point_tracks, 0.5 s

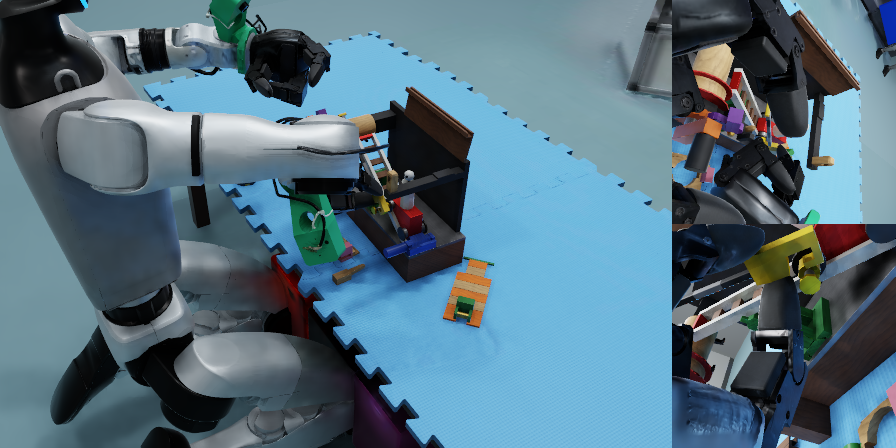R 55 -44 922, 97 -7 25, -20 40 89, 16, tips 7 74 124, 4 100 117, -42 46 51. L -62 -193 911, 14 71 -69, -98 22 3, 51, tips -8 -57 130, -9 -116 125, -46 -48 60. Camera 655, 0 -79 -62
0: (290.7, 197.7, 0.892)
1: (378.4, 187.0, 0.906)
2: (371.9, 198.3, 0.938)
3: (0.007, 0.074, 0.124)
4: (0.004, 0.100, 0.117)
5: (-0.042, 0.046, 0.051)
10: (283.7, 39.2, 0.994)
11: (266.2, 90.1, 0.912)
12: (316.0, 78.6, 0.910)
13: (-0.008, -0.057, 0.130)
14: (-0.009, -0.116, 0.125)
15: (-0.046, -0.048, 0.060)

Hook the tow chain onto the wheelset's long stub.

0: (289.1, 199.8, 0.902)
1: (374.6, 192.7, 0.923)
2: (371.0, 198.9, 0.941)
10: (283.7, 39.2, 0.994)
11: (263.8, 90.7, 0.912)
12: (318.4, 78.0, 0.910)
14: (-0.009, -0.115, 0.125)
